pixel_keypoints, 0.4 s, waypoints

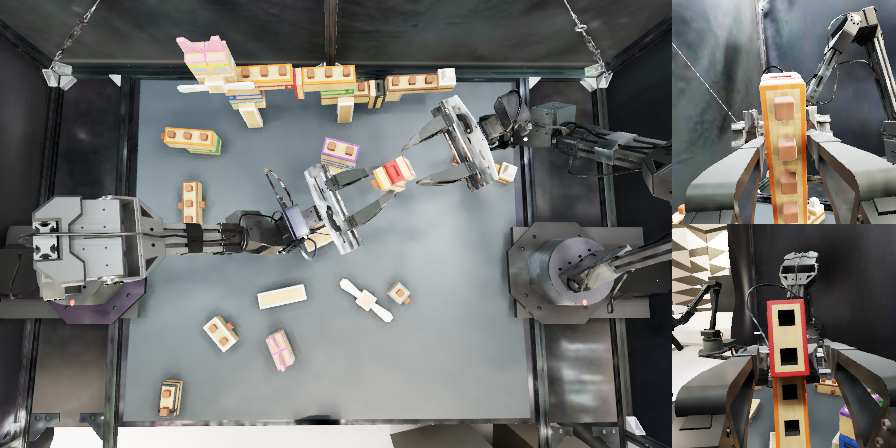R 120 -91 613, -85 35 -38, -42 -90 10, 48. L 75 -66 631, 78 -41 -46, 43 90 -8, 31. Camera 850, 2 -11 -99

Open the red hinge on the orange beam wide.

R633379492586446491565382491 L489486500551446502545428498
